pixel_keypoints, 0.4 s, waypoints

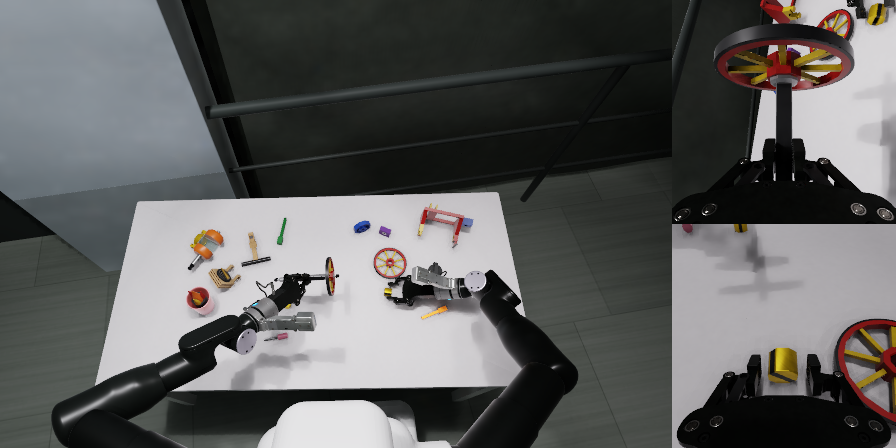R 172 203 1305, -85 12 51, 15 -88 45, 37. L -83 150 1163, 58 -40 71, 14 90 40, 12. Camera 1277, 0 -46 -89

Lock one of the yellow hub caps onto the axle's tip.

R593598503554608508554594498 L439618500470588498468578502
